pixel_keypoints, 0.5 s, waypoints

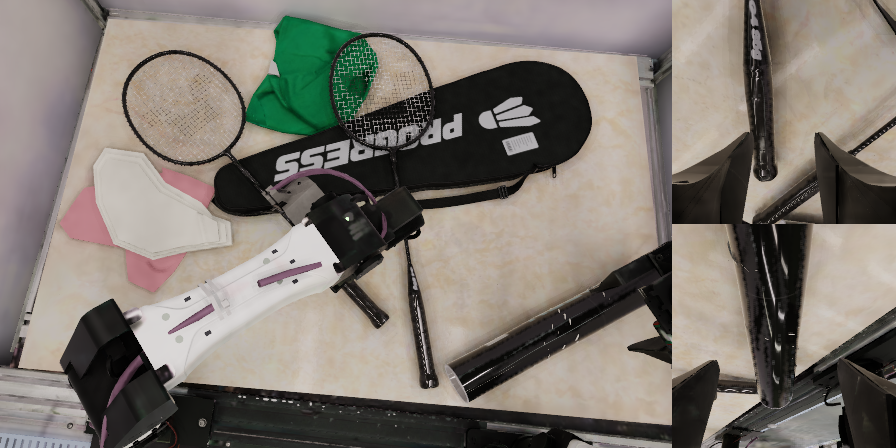R 421 135 634, -4 28 96, 45 86 -23, 86. L 14 56 690, -14 -1 99, 71 -69 10, 45. Camera 771, 0 -25 -97

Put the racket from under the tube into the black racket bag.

R851625495763584497808687495 L517569519513541517486578512
